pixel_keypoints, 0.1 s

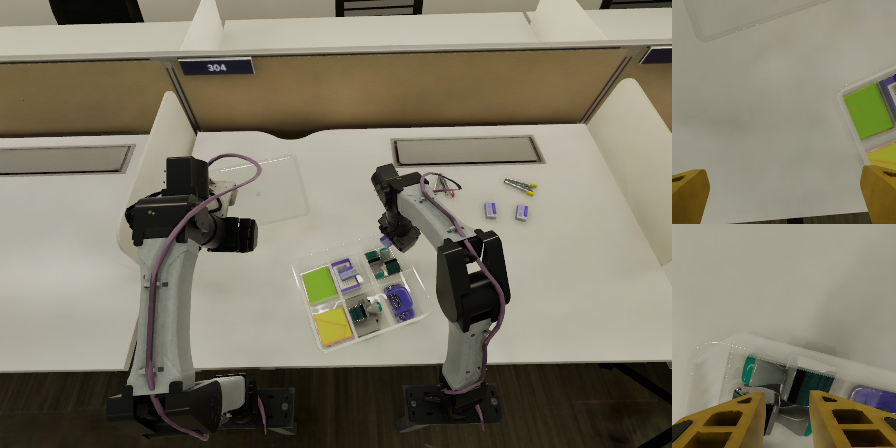R 163 45 937, 16 46 87, 59 67 -46, 22. L -216 26 724, 5 14 99, 100 2 -5, 76. Camera 915, -2 -54 -84

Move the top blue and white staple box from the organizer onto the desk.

R572488497568503501579515509 L367509496414520497370518496
